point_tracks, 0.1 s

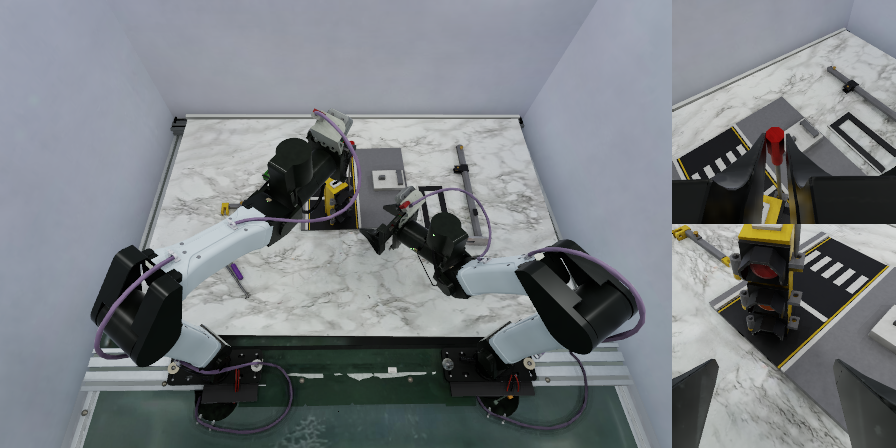R 96 -12 844, -71 -54 45, 69 -63 34, 85. L 29 -165 735, 58 -70 42, 81 51 -28, 13. Camera 840, 0 -49 -87
0: (416.3, 246.9, 0.790)
1: (361.3, 232.9, 0.826)
2: (389.7, 205.5, 0.862)
10: (315.3, 182.6, 0.684)
11: (356.1, 149.2, 0.730)
12: (343.4, 142.4, 0.739)

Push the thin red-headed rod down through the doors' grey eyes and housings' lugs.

0: (416.3, 246.9, 0.790)
1: (361.2, 233.0, 0.826)
2: (389.8, 205.5, 0.862)
10: (314.5, 182.2, 0.681)
11: (352.9, 147.6, 0.730)
12: (345.1, 143.4, 0.736)
